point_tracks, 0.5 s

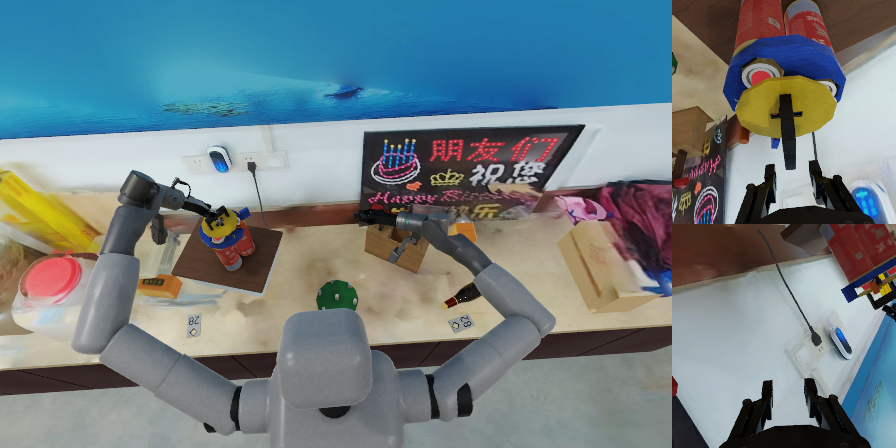R 78 -32 1113, -84 -17 52, -55 33 -77, 30. L -380 -42 1049, 34 15 93, -77 -52 37, 33. Camera 1249, -2 -55 -83
0: (394.2, 220.3, 1.050)
1: (363.7, 211.9, 1.132)
2: (356.1, 216.6, 1.093)
10: (181.9, 202.1, 0.938)
11: (206.2, 205.9, 1.059)
12: (217.3, 214.7, 1.039)

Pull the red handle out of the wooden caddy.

0: (422.4, 209.7, 1.036)
1: (394.2, 208.7, 1.137)
2: (387.8, 218.6, 1.111)
10: (181.9, 202.0, 0.937)
11: (206.2, 205.8, 1.059)
12: (217.3, 214.7, 1.039)
